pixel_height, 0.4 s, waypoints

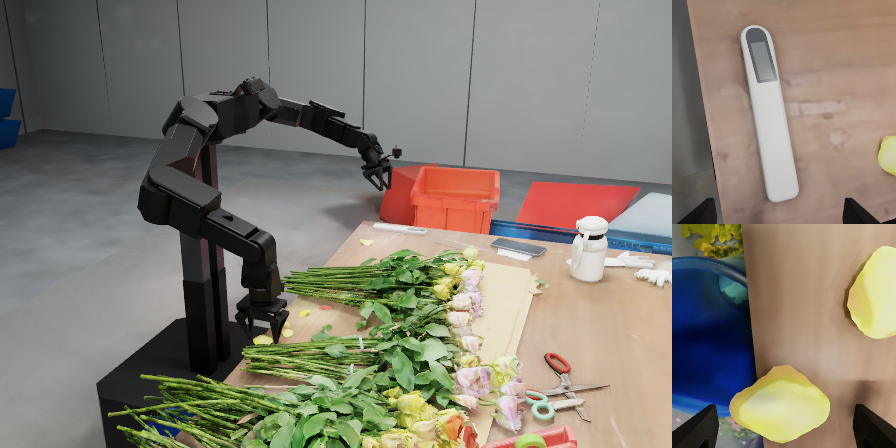R -171 773 1345, 0 100 0, 94 0 -34, 65. L 165 641 2129, 36 85 -38, -49 -17 -85, 59. Camera 788, 0 34 94, 100 0 0

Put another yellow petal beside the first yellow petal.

R264336016500500500502 L384187147500500500501
